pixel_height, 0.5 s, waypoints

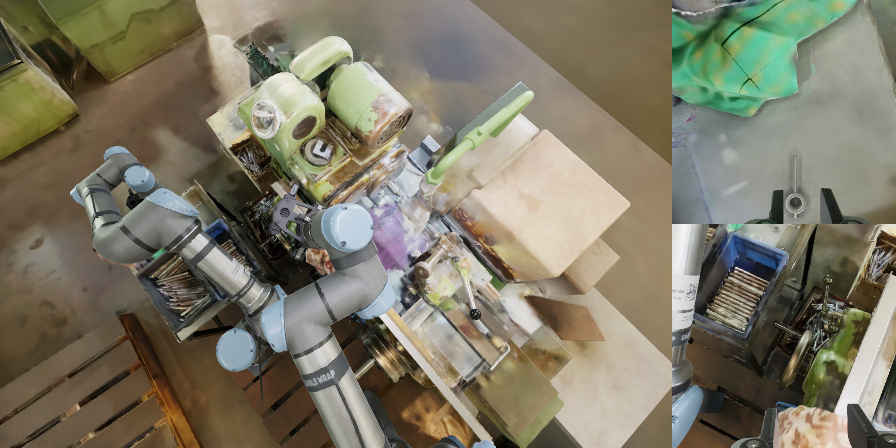R -94 735 177, -37 91 19, 39 -3 92, 42. L -686 1207 377, -15 99 -8, -41 1 91, 24. Camera 1338, 0 97 26, 100 0 0

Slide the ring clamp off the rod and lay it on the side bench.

R299233603500500500499 L171212134500500500501
